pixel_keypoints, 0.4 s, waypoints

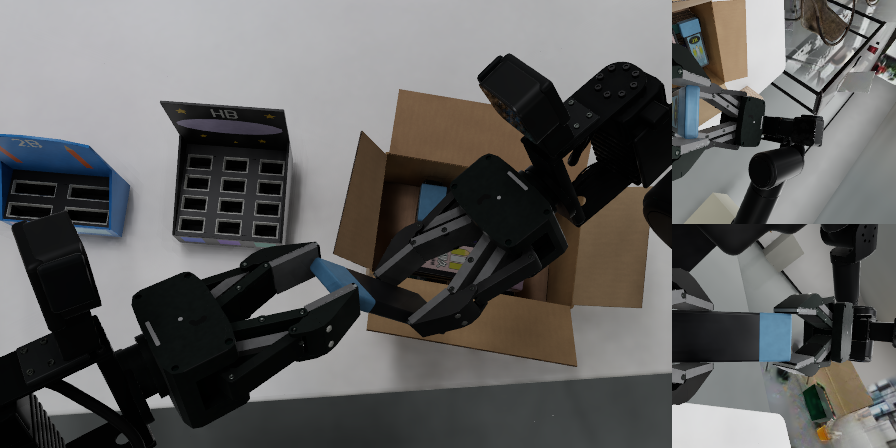R 57 56 514, -77 64 8, -44 -62 65, 46. L -9 42 457, 86 -38 35, 51 51 -69, 45. Camera 803, 0 -24 -97

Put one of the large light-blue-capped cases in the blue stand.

R694461500600663490548558508 L323707500506624510469559491
